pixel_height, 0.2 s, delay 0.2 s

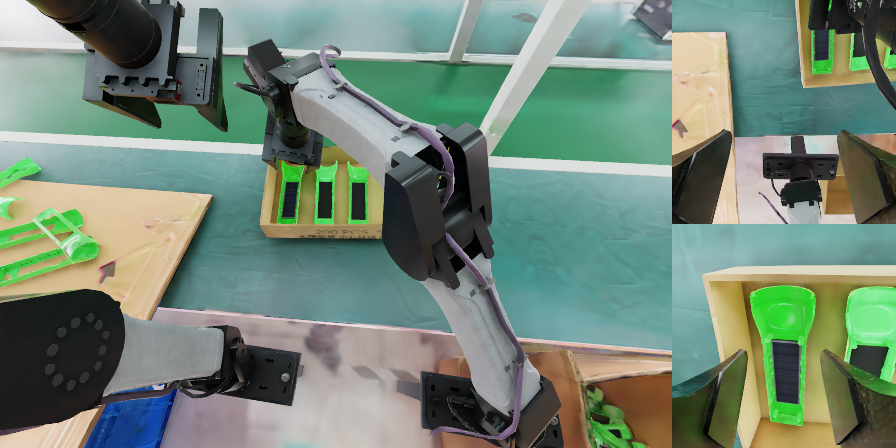R -106 463 392, -17 90 41, 98 20 -5, 59. L -194 237 283, 5 90 44, 99 0 -11, 87. Camera 549, -2 88 47, 100 2 0

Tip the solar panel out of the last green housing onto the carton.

R291175064496498497499 L187117312
